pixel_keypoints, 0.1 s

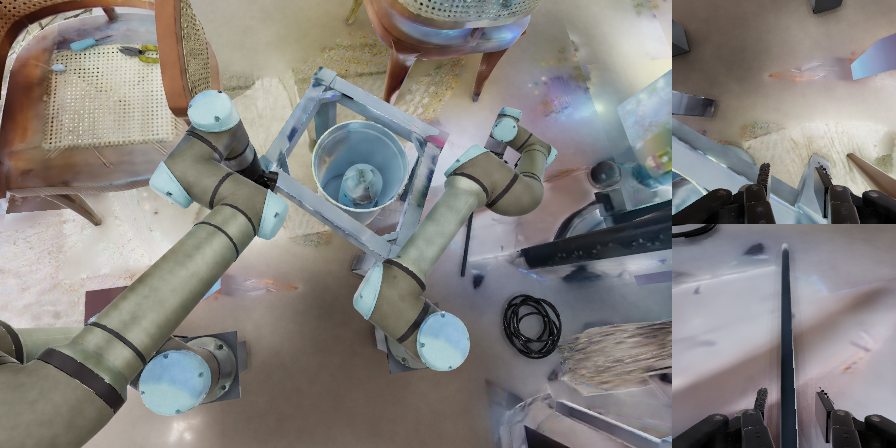R 560 -134 1434, -22 85 48, -97 -24 0, 42. L -195 -81 885, 3 34 94, -99 -11 7, 39. Camera 1334, 7 -27 -96

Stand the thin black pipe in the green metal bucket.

R652409500645453500633448500 L408415500411449500432453500
